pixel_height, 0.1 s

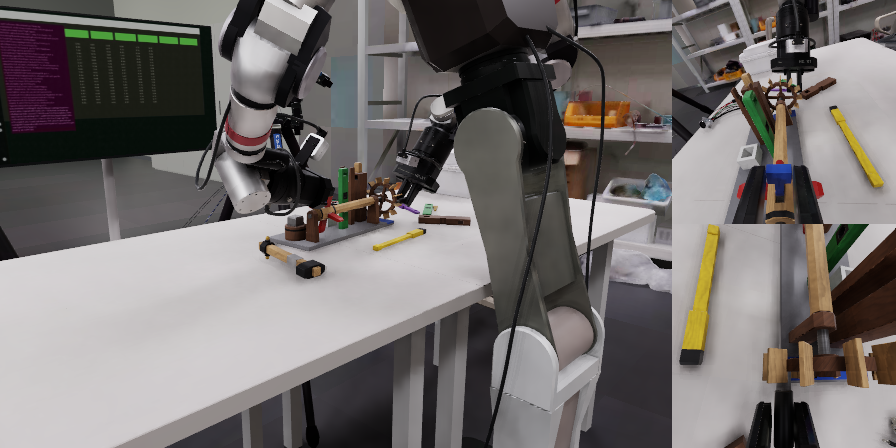R 168 255 1305, -51 81 -29, -74 -24 63, 15. L -29 193 1104, 58 23 78, 74 25 -63, 19. Camera 316, 0 24 97, 100 0 0

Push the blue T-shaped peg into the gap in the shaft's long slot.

R404200061500500500494 L322191121500500500488
